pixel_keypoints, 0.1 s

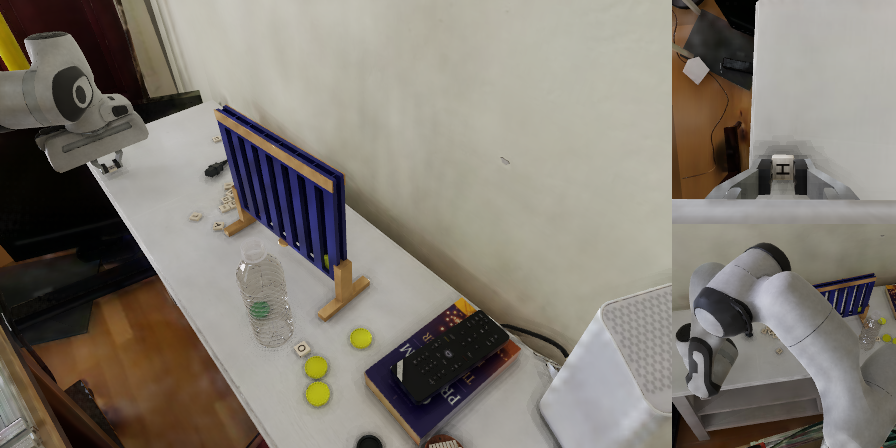R -504 -130 956, 4 72 69, 75 -47 46, 17. Camera 566, -4 -72 -69

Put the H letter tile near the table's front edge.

R255346506271420508284412504
